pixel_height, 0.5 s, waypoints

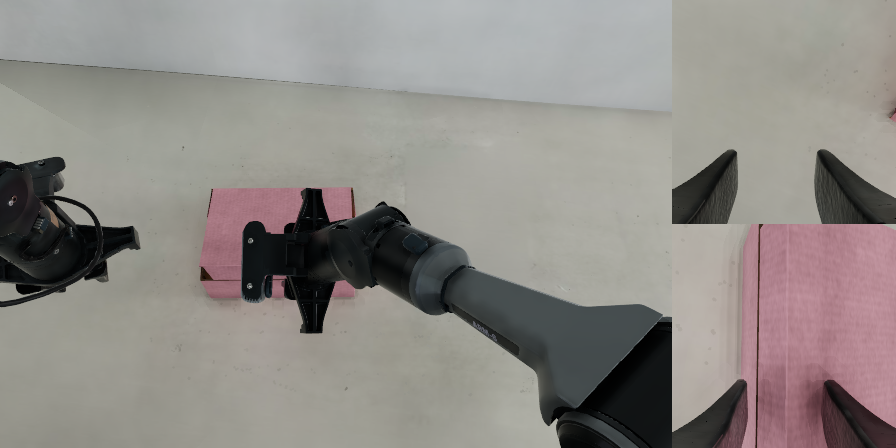R -56 618 309, -39 86 33, 0 -36 93, 38. L -292 569 272, -5 99 14, 96 1 27, 39. Camera 713, 0 86 51, 100 0 0

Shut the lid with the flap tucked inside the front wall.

R291258100500500500485 L081275144500500500501
